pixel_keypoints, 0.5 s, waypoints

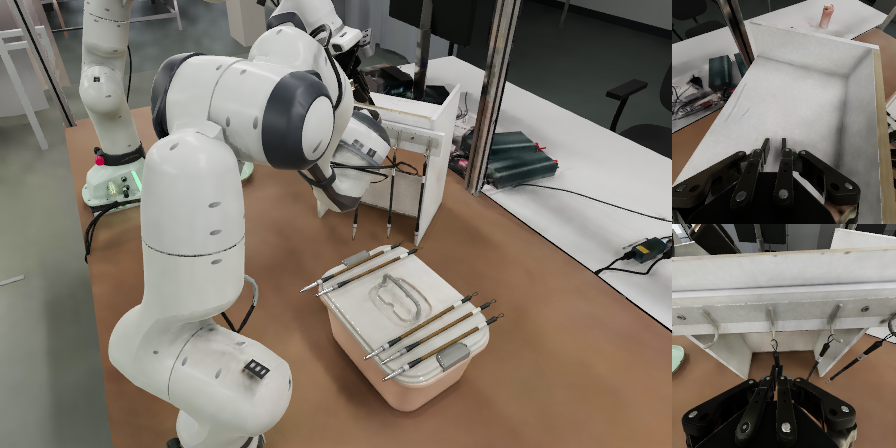R 63 -147 1192, 31 14 94, 90 27 -34, 6. L 92 -319 1288, 50 72 48, -11 60 -79, 23. Camera 878, -1 -79 -62

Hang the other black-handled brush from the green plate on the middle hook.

R513392511523410509530413511 L514282515534344513535332518
